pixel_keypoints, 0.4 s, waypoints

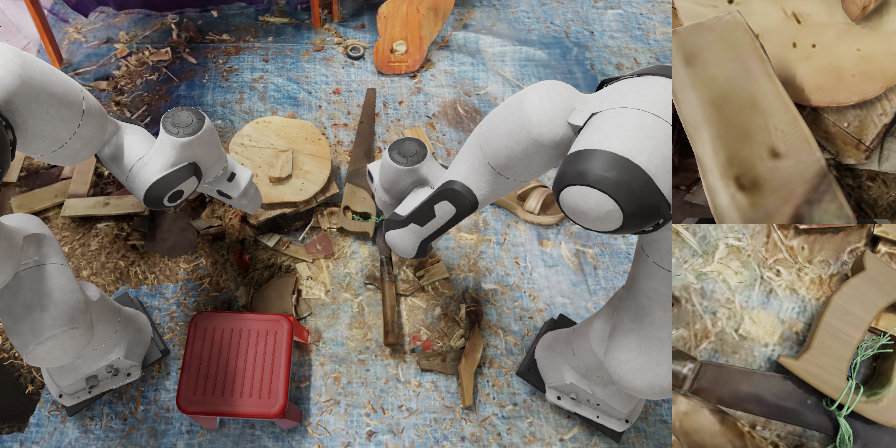R 123 -7 1148, -1 43 90, -38 -84 39, 64. L -245 -55 1088, 2 40 92, 89 41 -19, 46. Camera 1115, 1 -45 -90

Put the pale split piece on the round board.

R594490486594552485576501489 L391408525413454525391436523
